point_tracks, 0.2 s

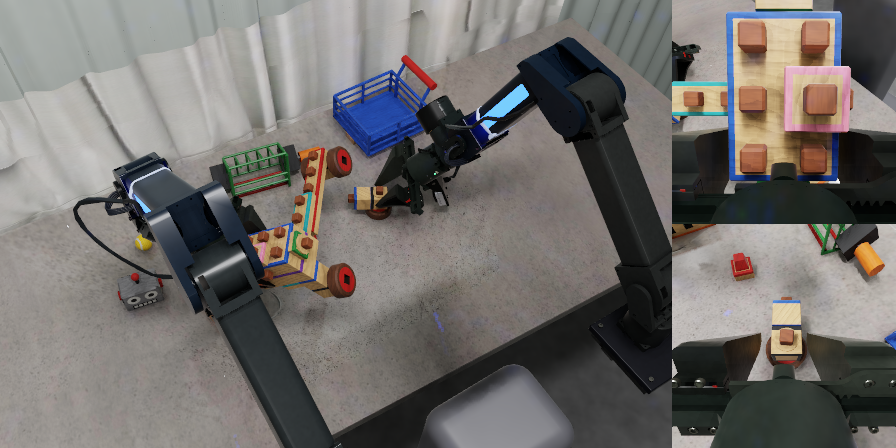R 84 -58 1256, -70 43 57, -1 -80 60, 49. L -99 62 1019, 79 36 50, -10 88 -47, 63. Camera 1037, -1 -59 -81
0: (430.7, 162.2, 1.188)
1: (381.5, 207.4, 1.236)
2: (379.7, 179.1, 1.277)
10: (200.4, 237.2, 0.959)
11: (266.7, 289.7, 0.999)
12: (274.6, 240.3, 1.038)

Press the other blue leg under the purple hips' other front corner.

0: (427.8, 163.6, 1.193)
1: (378.7, 208.0, 1.241)
2: (377.2, 179.8, 1.281)
10: (200.4, 237.3, 0.959)
11: (268.7, 277.2, 1.009)
12: (272.7, 252.0, 1.029)
